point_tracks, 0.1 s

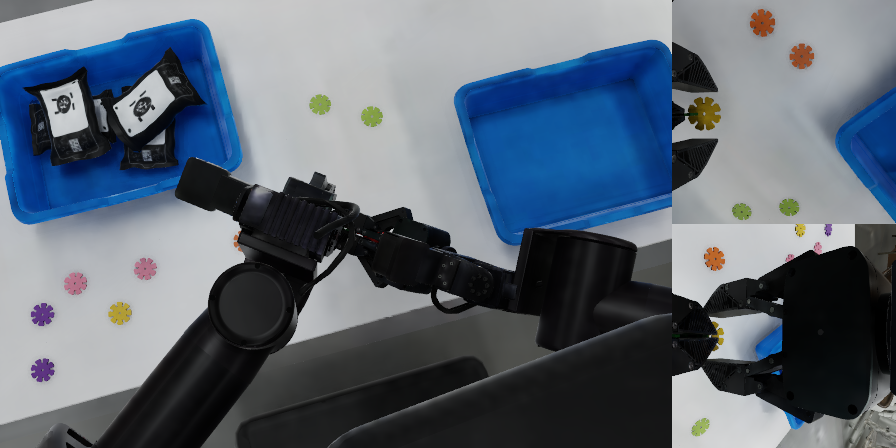R -6 0 914, -72 -29 63, 33 -94 -5, 2. L -27 -10 925, 9 -3 100, 37 -93 -6, 43. Camera 1008, 0 -22 -97
0: (404.5, 252.7, 0.838)
1: (328.9, 231.7, 0.915)
2: (334.4, 215.9, 0.913)
10: (302.7, 218.4, 0.806)
11: (324.3, 193.8, 0.923)
12: (306.6, 238.9, 0.927)

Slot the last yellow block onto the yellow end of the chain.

0: (404.5, 252.7, 0.838)
1: (329.1, 231.0, 0.914)
2: (334.2, 216.4, 0.913)
10: (284.1, 219.2, 0.799)
11: (307.8, 195.9, 0.918)
12: (290.0, 241.6, 0.920)
